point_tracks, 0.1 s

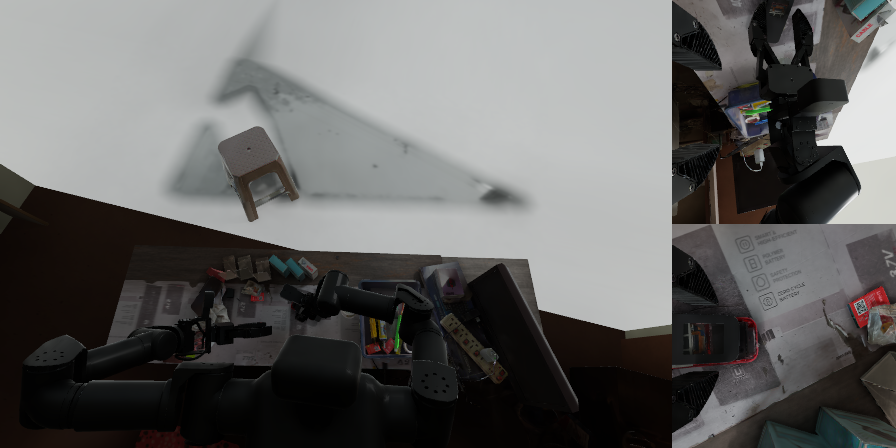R -130 329 1320, -30 25 92, 42 -83 36, 59. L -223 336 1078, 90 3 43, 43 -13 -89, 68. Camera 1373, 0 -40 -92
0: (310.2, 306.8, 1.210)
1: (298.5, 316.7, 1.306)
2: (307.6, 298.2, 1.334)
10: (228.0, 332.5, 1.026)
11: (270.3, 330.5, 1.039)
12: (263.6, 326.5, 1.117)

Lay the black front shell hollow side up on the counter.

0: (310.2, 307.0, 1.215)
1: (298.5, 317.0, 1.310)
2: (307.6, 298.4, 1.339)
10: (228.0, 332.5, 1.026)
11: (270.2, 330.5, 1.039)
12: (263.5, 326.5, 1.117)
